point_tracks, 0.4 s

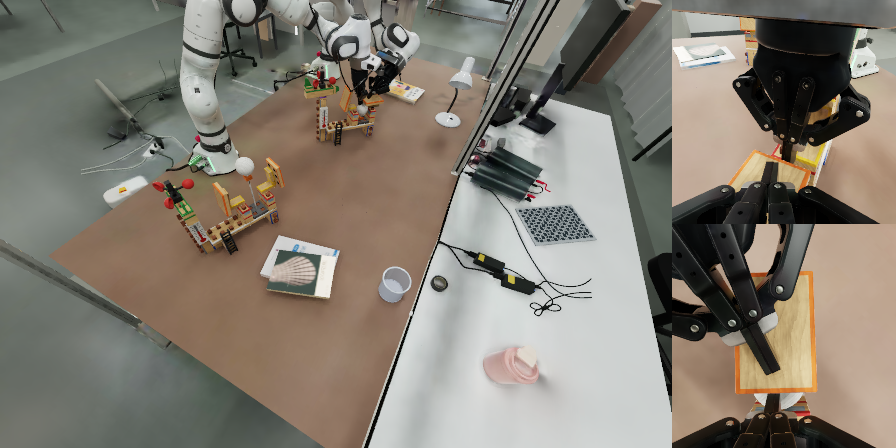R 118 -591 1295, 10 54 83, 38 75 -54, 0. L 162 -621 1291, -64 76 -2, -71 -59 37, 0. Camera 860, 6 -60 -80
0: (359.7, 77.5, 1.195)
1: (359.5, 101.2, 1.301)
2: (361.3, 103.3, 1.290)
10: (385.4, 76.9, 1.293)
11: (367.8, 94.7, 1.295)
12: (371.1, 96.5, 1.287)

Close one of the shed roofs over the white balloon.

0: (359.4, 78.3, 1.196)
1: (359.2, 102.0, 1.302)
2: (361.0, 104.1, 1.291)
10: (384.7, 73.0, 1.282)
11: (367.5, 91.2, 1.282)
12: (370.8, 92.8, 1.274)
